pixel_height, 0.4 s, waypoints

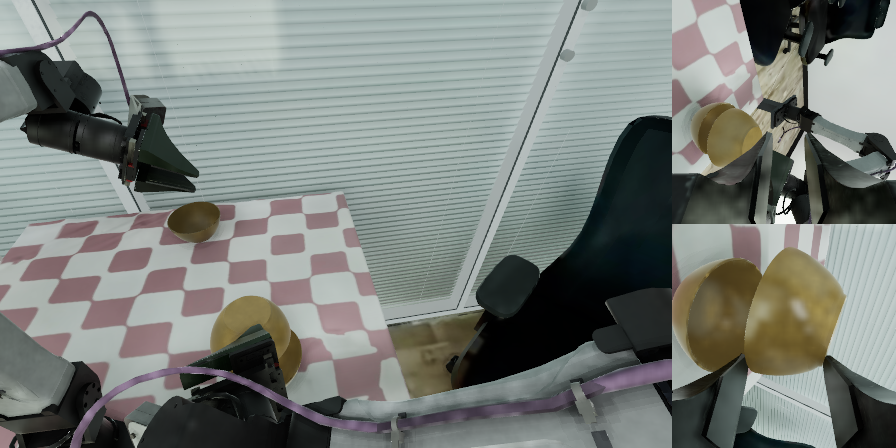R -107 431 219, -43 46 78, -14 -89 44, 62. L -225 284 426, 87 45 22, 47 -88 -2, 26. Camera 563, 0 66 75, 100 0 0

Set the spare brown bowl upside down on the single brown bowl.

R268359123507501492460 L189177279500500500501
